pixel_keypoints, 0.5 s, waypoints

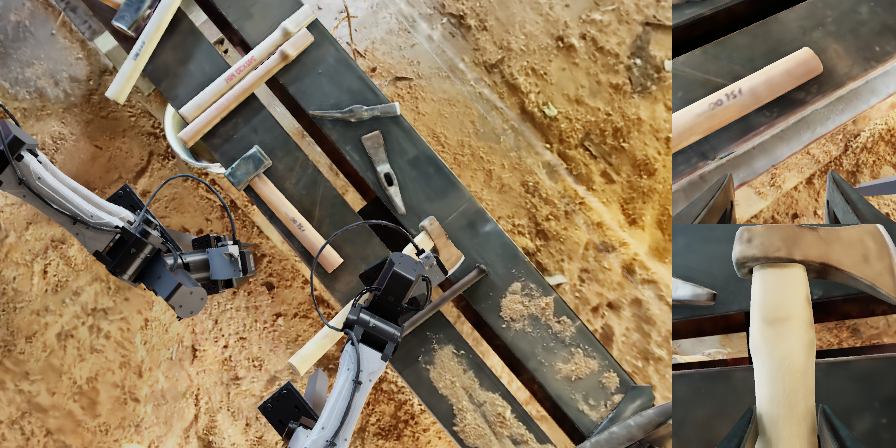R 112 84 1254, 25 -34 91, 57 81 14, 28. L -160 64 1244, 75 -9 66, 18 98 -8, 45. Camera 1362, 0 -8 -100

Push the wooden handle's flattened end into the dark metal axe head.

R559595558582534537590543530 L354567500416581500409525500
